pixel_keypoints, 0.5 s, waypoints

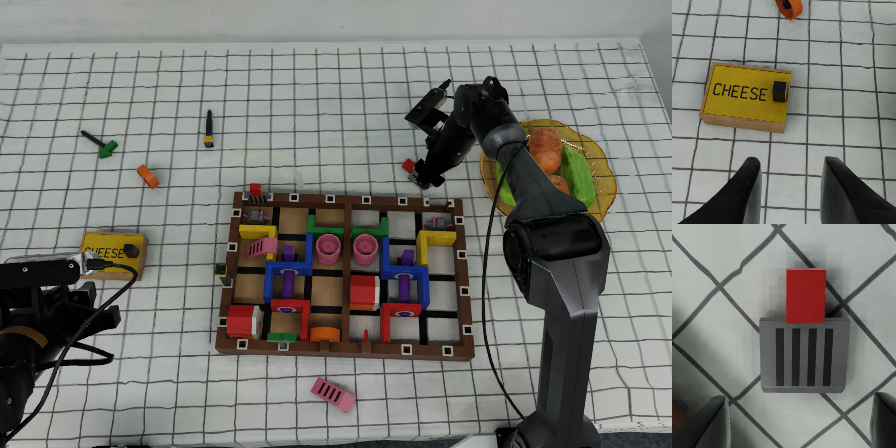R 176 -97 951, -13 33 93, 63 -70 34, 57. L -322 86 649, -7 -30 95, 100 -7 5, 24. Camera 866, 2 -42 -91

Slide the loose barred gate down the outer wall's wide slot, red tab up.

R609383537577449533603406533 L196678500259601500227605500
